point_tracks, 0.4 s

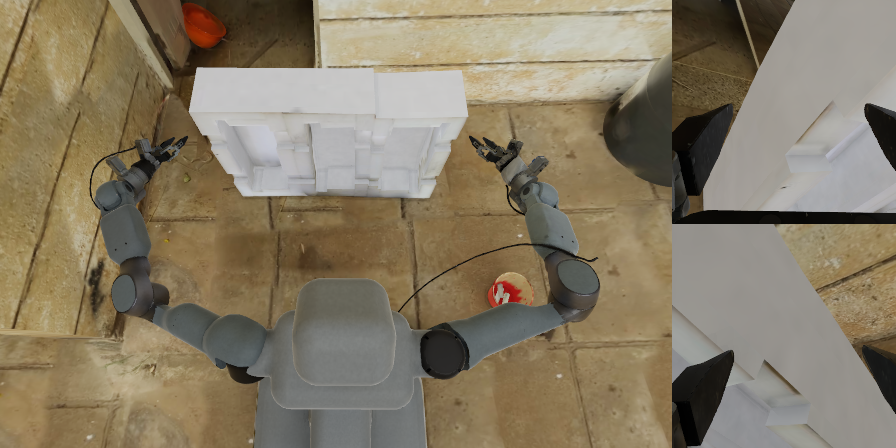R 489 -297 1234, -44 -74 52, 81 -8 58, 80. L -542 -298 1240, 44 -73 52, 81 9 -58, 80. Camera 1568, 0 -36 -93
0: (501.1, 160.5, 1.172)
1: (469.0, 137.1, 1.205)
2: (486.0, 138.9, 1.263)
10: (155.3, 160.1, 1.178)
11: (188.0, 137.2, 1.211)
12: (171.9, 138.8, 1.269)

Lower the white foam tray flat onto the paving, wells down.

0: (493.0, 144.4, 1.187)
1: (467.7, 122.9, 1.242)
2: (472.2, 123.6, 1.257)
10: (163.8, 143.4, 1.192)
11: (189.9, 122.4, 1.247)
12: (186.0, 123.0, 1.261)
